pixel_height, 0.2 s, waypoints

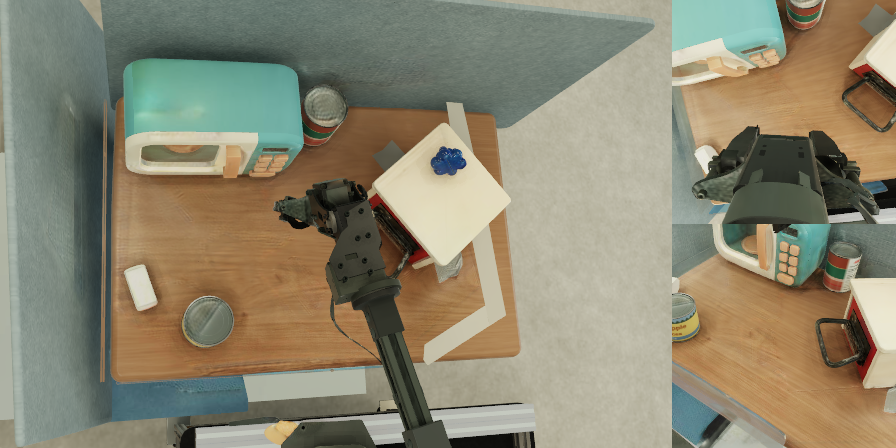R 178 739 182, -5 97 24, 99 8 -14, 44. Camera 932, 27 94 22, 96 -27 0

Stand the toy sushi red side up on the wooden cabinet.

R292228193502493499499
